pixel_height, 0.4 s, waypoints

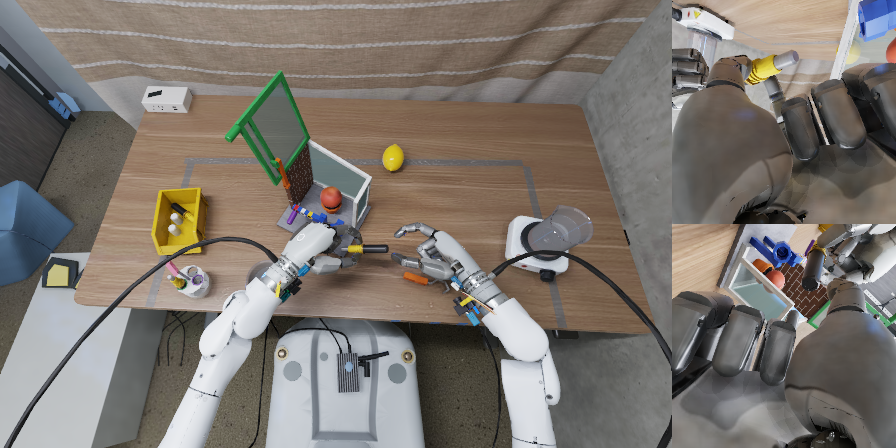R 122 682 263, -92 37 14, -23 -23 -95, 41, tips -58 -137 238, -55 -189 239, -26 -143 137, -5 -145 133, 14 -152 126. L 40 716 273, 77 63 9, 7 -22 97, 17, tips -57 156 215, -57 183 217, -29 154 120, -8 155 117, 11 162 110. Camera 863, -2 91 42, 100 2 0

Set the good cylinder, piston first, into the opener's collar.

R395247178500500500499t500500500i500501500l500500500 L360249147500500500492t500500500i500500500m500500500
